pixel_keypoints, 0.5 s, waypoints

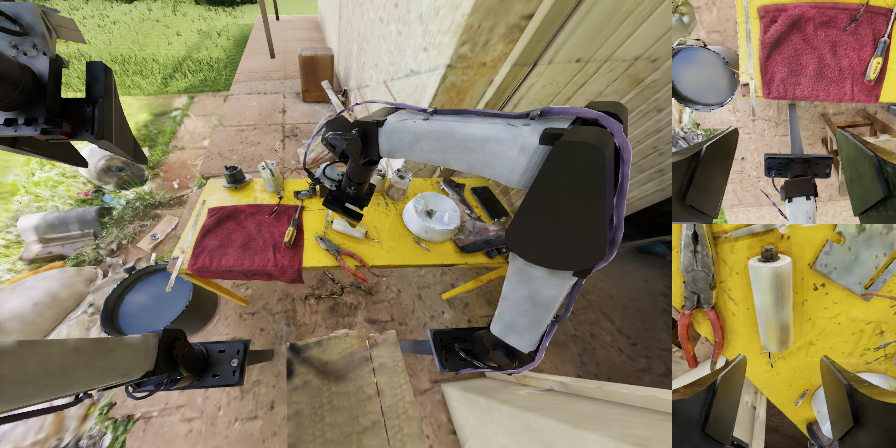R 57 -28 525, -17 46 87, 40 -78 48, 67. L -348 -104 287, -4 8 100, 100 -5 4, 87. Camera 515, 2 -55 -84

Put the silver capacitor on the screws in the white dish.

R532445499514502500522472495
